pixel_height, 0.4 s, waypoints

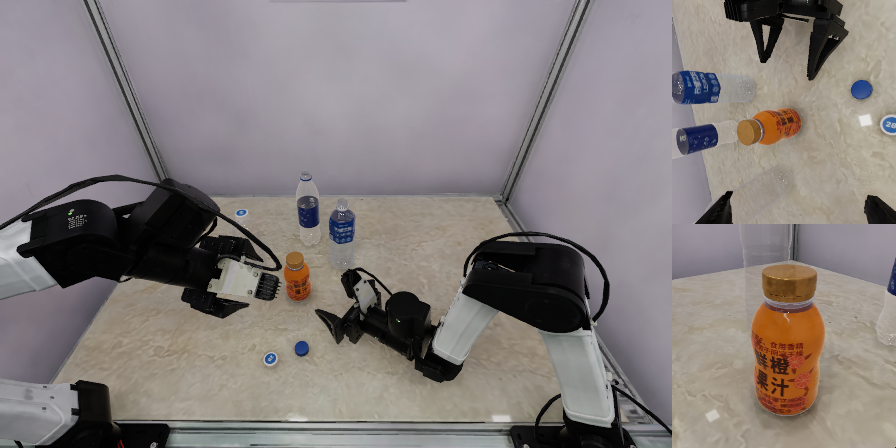R -8 579 433, -77 12 62, 63 -2 78, 92. L -149 421 352, 48 77 41, -26 57 -78, 70. Camera 652, 0 65 76, 100 1 0

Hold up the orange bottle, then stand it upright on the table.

R335296085500501503501 L251266256508498491501
